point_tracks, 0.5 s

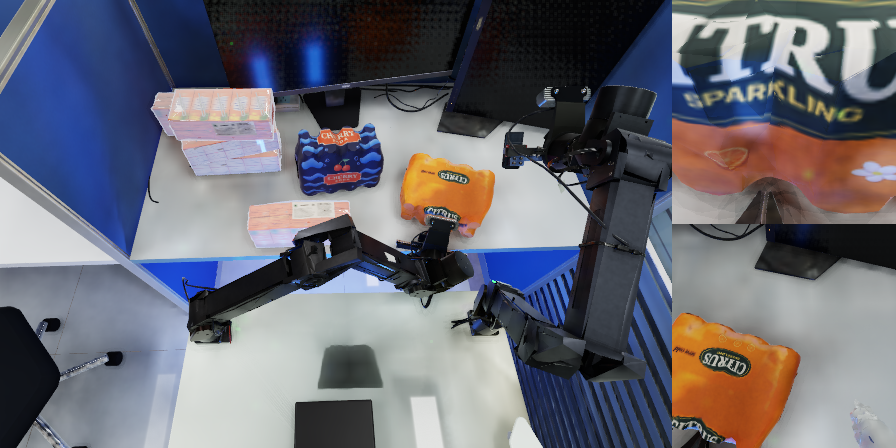R 364 -140 665, -1 -28 96, 100 -2 1, 87. L 243 18 924, 18 -63 75, 98 19 -8, 0. Camera 828, 1 -47 -88
0: (575.5, 154.3, 0.550)
1: (504.2, 148.6, 0.665)
2: (561.9, 147.5, 0.666)
10: (431.5, 264.3, 0.833)
11: (434.6, 231.7, 0.923)
12: (426.8, 230.2, 0.925)

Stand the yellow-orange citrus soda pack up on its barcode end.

0: (575.4, 154.3, 0.550)
1: (504.0, 148.5, 0.665)
2: (561.9, 147.5, 0.666)
10: (435.6, 259.4, 0.829)
11: (439.9, 225.3, 0.914)
12: (432.0, 223.8, 0.916)
